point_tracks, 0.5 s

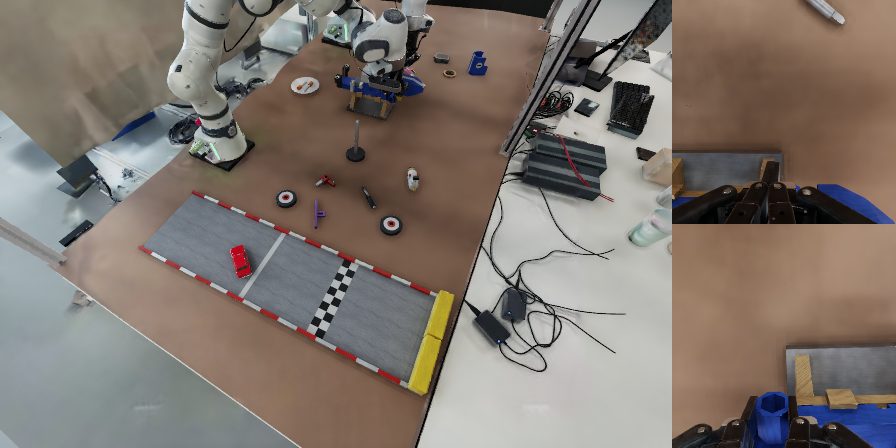R 230 -522 1251, 14 33 93, -90 -35 26, 29. L 284 -658 1302, 0 57 82, 90 35 -24, 0. Camera 869, -2 -56 -83
0: (392.5, 74.9, 1.139)
1: (397.2, 99.3, 1.245)
2: (385.9, 96.4, 1.257)
10: (407.5, 41.6, 1.203)
11: (404.2, 71.8, 1.300)
12: (399.8, 70.7, 1.304)

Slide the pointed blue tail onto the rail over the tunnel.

0: (392.5, 74.9, 1.139)
1: (393.8, 98.4, 1.249)
2: (389.2, 97.2, 1.254)
10: (407.7, 43.5, 1.202)
11: (404.8, 73.9, 1.297)
12: (400.3, 72.8, 1.303)
